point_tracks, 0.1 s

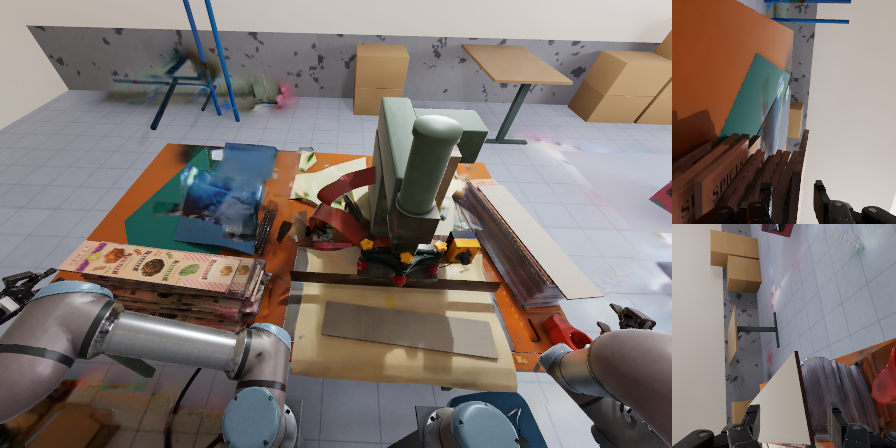R 713 242 724, 32 -37 87, -15 89 44, 57. L -870 162 860, 38 -53 76, 0 -82 -57, 37. Camera 920, 2 -68 -73
0: (637.8, 352.4, 0.620)
1: (618.0, 305.5, 0.707)
2: (600.8, 327.4, 0.741)
10: (5.5, 305.6, 0.769)
11: (49.7, 269.7, 0.844)
12: (60.4, 282.8, 0.877)

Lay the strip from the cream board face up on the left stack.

0: (637.8, 352.4, 0.620)
1: (618.2, 305.5, 0.707)
2: (600.8, 327.5, 0.741)
10: (6.1, 304.4, 0.752)
11: (52.5, 269.0, 0.832)
12: (62.2, 282.9, 0.862)
